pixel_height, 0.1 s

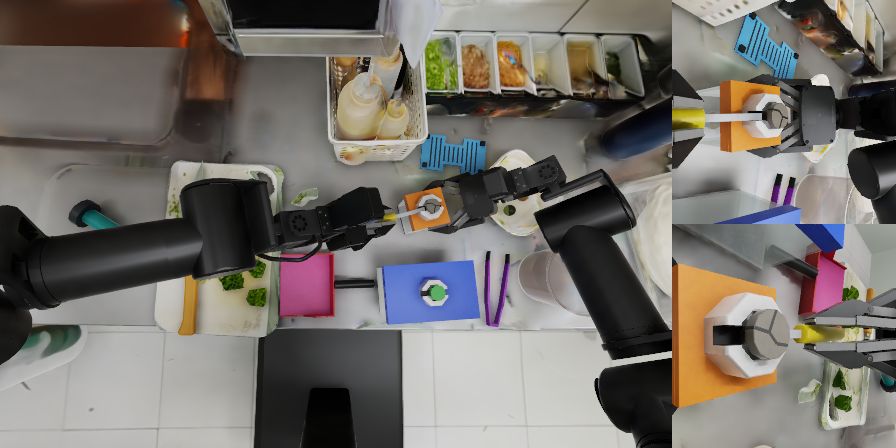R 197 659 118, -80 57 -19, -23 0 97, 64. L 95 596 92, 79 59 18, 23 -1 -97, 16. Camera 707, 1 99 14, 100 -1 0

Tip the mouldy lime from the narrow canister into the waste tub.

R429211048500500500490 L378220113500500503484
